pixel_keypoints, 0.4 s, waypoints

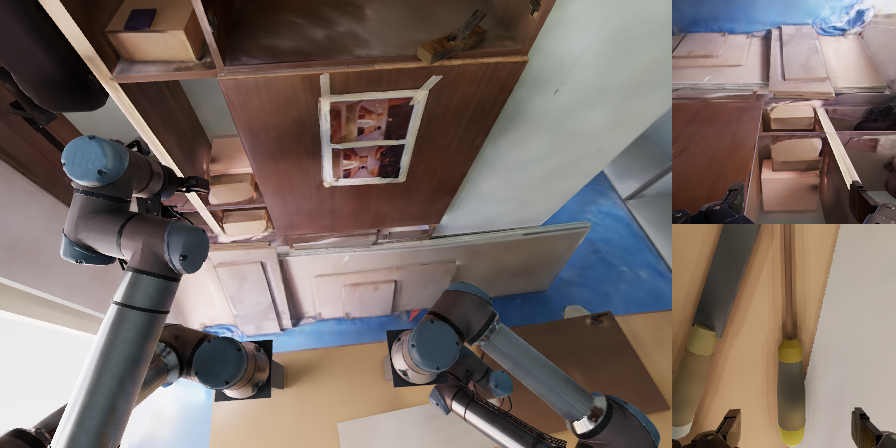R 456 676 1229, -22 56 80, 34 81 -48, 87. L -372 -84 768, -3 3 100, -100 5 -3, 87. Camera 1489, -2 -49 -87

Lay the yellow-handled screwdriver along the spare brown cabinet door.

R630747501605730503621777499 L325438500327451500373448500
